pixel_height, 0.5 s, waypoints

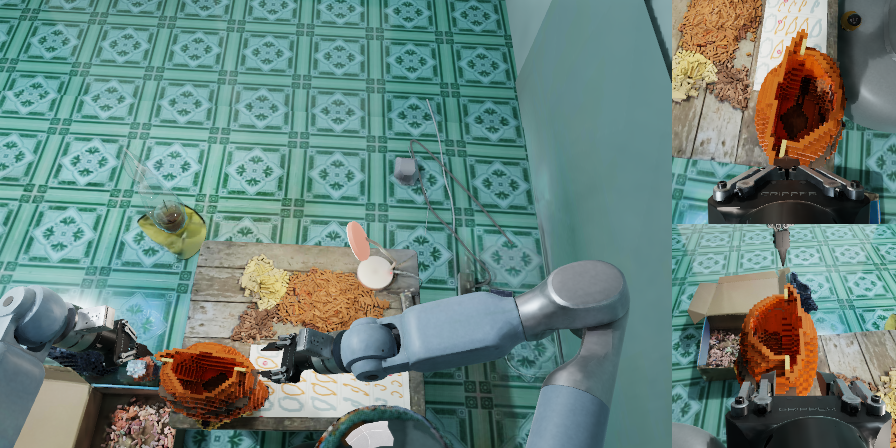R -153 1071 250, -71 70 9, 13 -1 99, 45. L -390 1079 266, 34 94 2, 7 -1 -100, 0. Camera 1321, 0 88 47, 100 0 0

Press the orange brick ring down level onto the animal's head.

R262362251500500500501 L150354244501500500500
